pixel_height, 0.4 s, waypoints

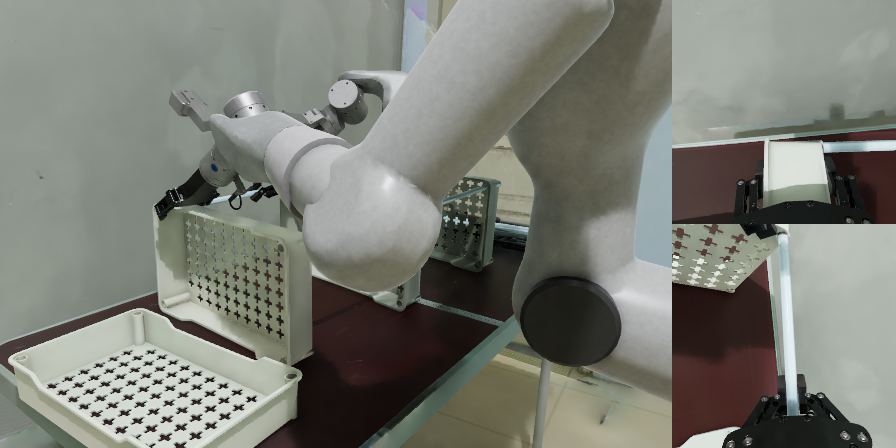R -161 227 1061, -73 67 -10, -60 -57 56, 10. L -267 220 906, -61 58 55, 67 0 74, 57. Camera 411, 0 26 96, 100 0 0

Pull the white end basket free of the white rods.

R255193183500499500490 L166210192500488500459
